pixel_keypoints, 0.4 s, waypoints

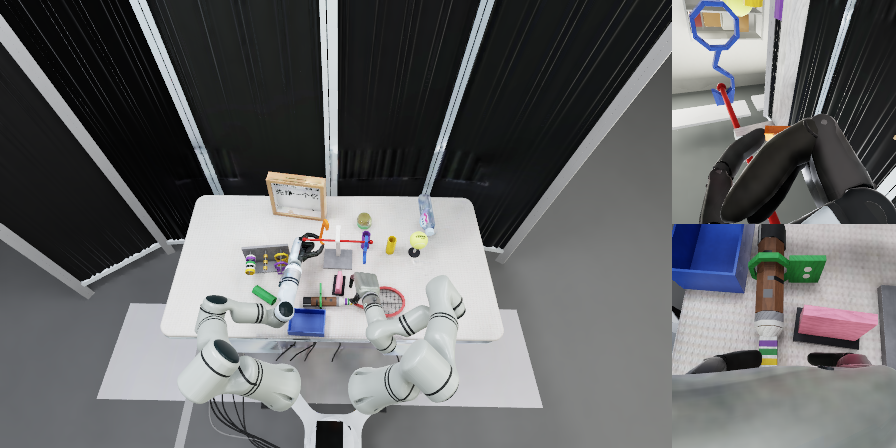R 55 246 1290, -61 46 64, -3 -82 56, 41, tips -18 93 115, -33 128 136, -29 87 77, -41 86 60, -60 81 54. L -54 65 1300, 87 -49 1, -39 -69 61, 32, tips 17 93 113, 42 119 139, 36 84 80, 49 85 63, 64 81 53. Camera 1255, -1 -56 -83

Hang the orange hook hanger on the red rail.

R538585500516617498515589502t500501499i500500500 L459547520487525496488531510t500500500i500500500
